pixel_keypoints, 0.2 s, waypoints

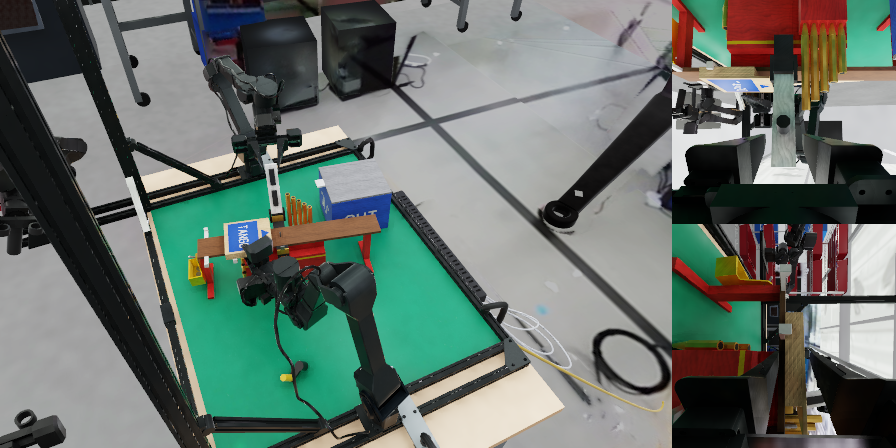R -222 71 1191, -67 -52 53, 0 -71 -70, 35. L -174 -158 1272, 17 92 -36, 98 -13 13, 36. Camera 1052, 0 -70 -71

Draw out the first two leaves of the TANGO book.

R448595489419564492416539487 L430355500446410500424413500
